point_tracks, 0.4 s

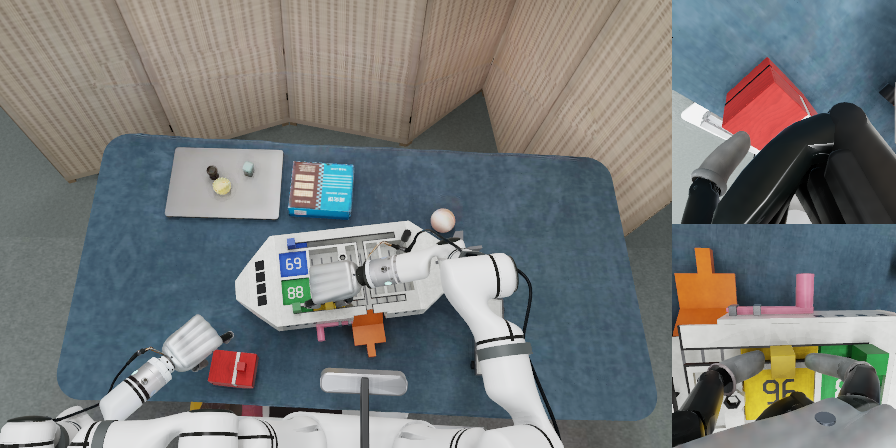R -17 178 1215, -8 55 83, -99 7 -14, 33, tips 3 96 124, -8 127 146, -14 80 85, -30 80 74, -46 82 67. L -266 280 1197, 29 44 85, 71 -70 12, 53, tips 10 88 132, 27 135 147, 22 86 74, 40 82 70, 57 84 61. Camera 1337, 1 -40 -92
0: (332.4, 278.7, 1.115)
1: (340.3, 303.2, 1.218)
2: (316.7, 305.3, 1.211)
3: (0.003, 0.096, 0.124)
4: (-0.008, 0.127, 0.146)
5: (-0.014, 0.080, 0.085)
6: (-0.030, 0.080, 0.074)
7: (-0.046, 0.082, 0.067)
10: (185.5, 337.2, 1.096)
11: (226.5, 339.8, 1.202)
12: (201.9, 364.1, 1.193)
13: (0.010, 0.088, 0.132)
14: (0.027, 0.135, 0.147)
15: (0.022, 0.086, 0.074)
16: (0.040, 0.082, 0.070)
17: (0.057, 0.084, 0.061)

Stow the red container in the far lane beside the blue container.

0: (334.2, 273.9, 1.085)
1: (343.9, 299.4, 1.189)
2: (316.5, 301.8, 1.180)
3: (0.003, 0.097, 0.123)
4: (-0.008, 0.126, 0.146)
10: (185.9, 335.8, 1.096)
11: (224.7, 342.8, 1.199)
12: (203.5, 360.5, 1.194)
13: (0.009, 0.091, 0.129)
14: (0.027, 0.128, 0.146)
17: (0.057, 0.084, 0.062)
